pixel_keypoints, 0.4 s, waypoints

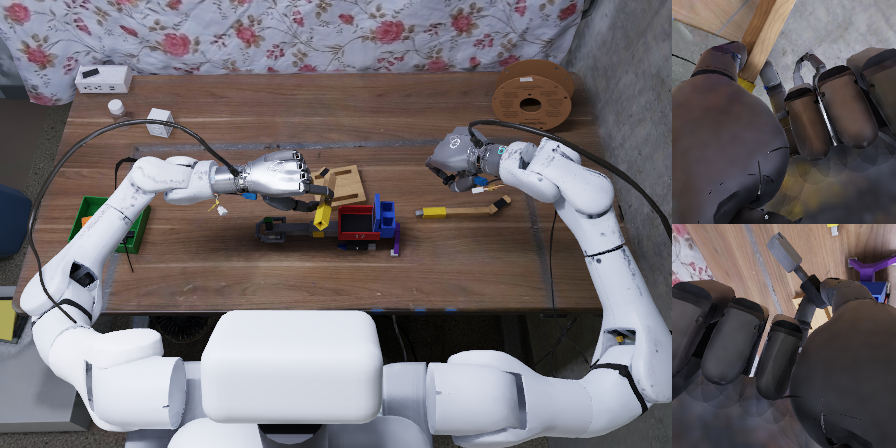R 225 -87 1168, 16 31 94, 51 79 -35, 8, tips -48 -155 230, -47 -171 231, -23 -145 131, -4 -146 130, 13 -153 123. L -25 -45 1164, 64 22 74, 71 -52 -47, 14, tips -56 160 215, -58 184 215, -29 158 121, -10 158 117, 5 162 110. Camera 1252, 0 -50 -87

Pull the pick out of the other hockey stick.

R600466628599489615604499617i500500500l500500500 L446443500492463503484470497t500500500r500500500
